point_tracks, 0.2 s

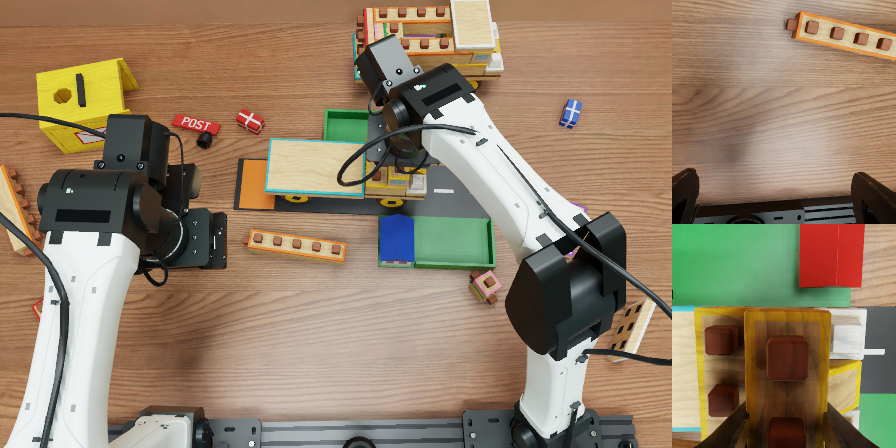R 95 -108 853, 2 9 100, 100 5 -2, 31. L -182 37 719, 12 23 97, 99 -7 -10, 77. Camera 908, 1 -34 -94
0: (407.7, 132.7, 0.734)
1: (382.1, 152.0, 0.854)
2: (415.9, 153.5, 0.853)
10: (152.6, 232.8, 0.603)
11: (230.2, 250.2, 0.714)
12: (156.4, 255.2, 0.724)

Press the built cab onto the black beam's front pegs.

0: (408.2, 134.9, 0.736)
1: (386.9, 155.2, 0.856)
2: (411.9, 156.3, 0.855)
10: (152.7, 232.9, 0.603)
11: (230.6, 250.4, 0.714)
12: (156.2, 255.3, 0.724)
